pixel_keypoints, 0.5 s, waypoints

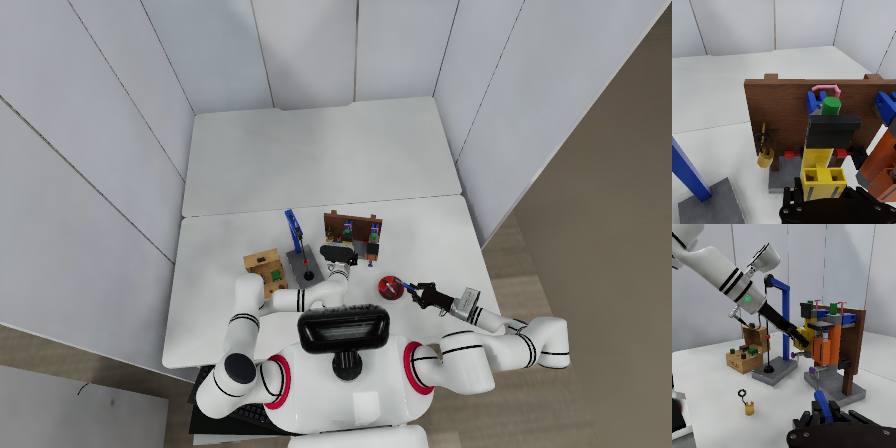R 248 212 1209, -82 -30 49, 52 -75 42, 12. L 34 100 1268, 12 -30 94, 99 11 -9, 42. Camera 1326, -2 -50 -87

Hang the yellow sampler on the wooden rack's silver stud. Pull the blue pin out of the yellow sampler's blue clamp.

R610618500574600502576592498 L506566501521546500499542501
